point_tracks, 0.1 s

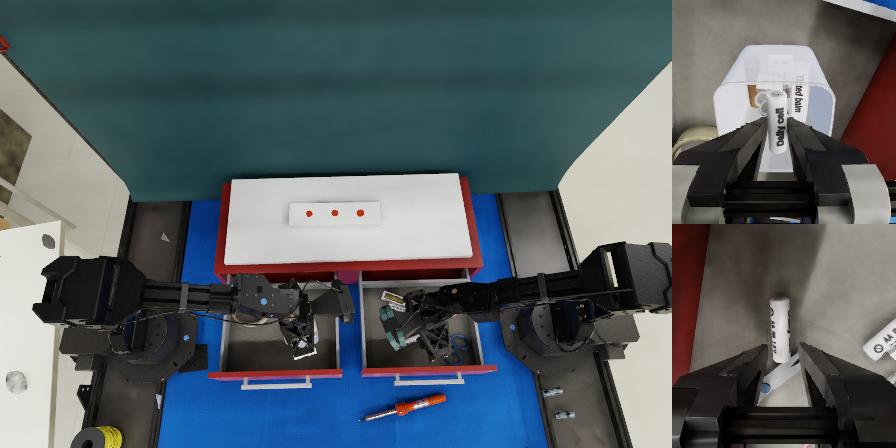R 191 265 952, -14 56 82, -31 -81 50, 22. L -83 230 903, 0 41 91, 28 87 -40, 13. Camera 1012, 0 -41 -91
0: (433.5, 316.9, 0.854)
1: (420.1, 344.2, 0.942)
2: (412.8, 327.4, 0.963)
10: (293.7, 315.2, 0.793)
11: (300.7, 333.5, 0.896)
12: (297.2, 319.2, 0.909)

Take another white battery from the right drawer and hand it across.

0: (432.5, 318.8, 0.860)
1: (419.3, 345.5, 0.948)
2: (412.0, 329.0, 0.969)
10: (293.8, 316.3, 0.800)
11: (300.6, 333.2, 0.904)
12: (297.7, 321.6, 0.915)
